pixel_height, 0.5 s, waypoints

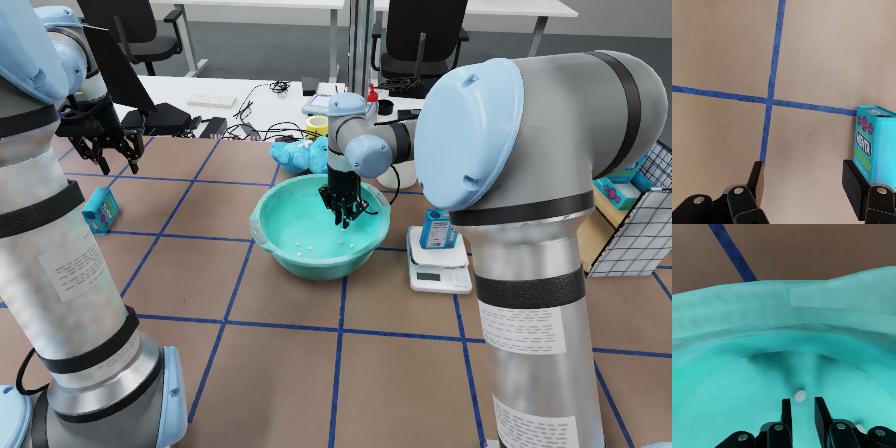R 25 635 714, 0 100 0, 81 0 -59, 21. L -485 490 720, 0 100 0, -100 0 -7, 61. Camera 674, 1 67 74, 100 -1 0

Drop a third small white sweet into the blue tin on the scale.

R342228016500500500497 L121170184500500500501
